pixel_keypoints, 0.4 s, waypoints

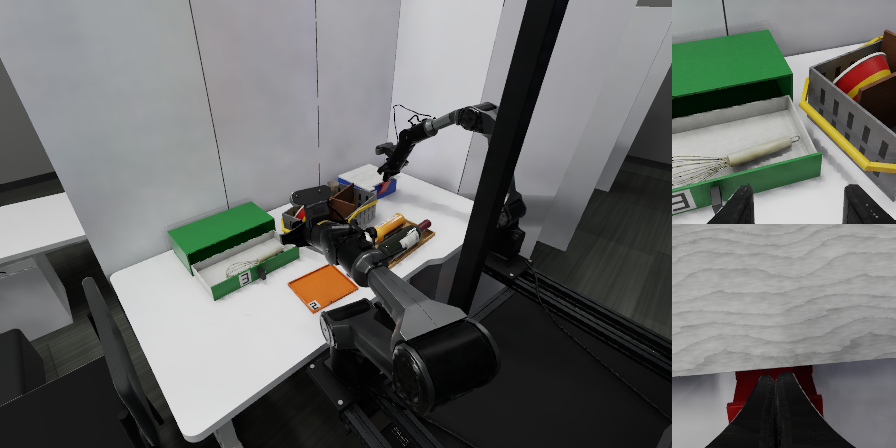R 194 -176 1317, -27 56 78, 79 -33 51, 0. L -69 7 756, -37 -10 92, 91 -22 34, 34. Camera 662, 0 -84 -54

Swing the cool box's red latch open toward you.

R565403494551438494554436494 L487515500483499502457508499
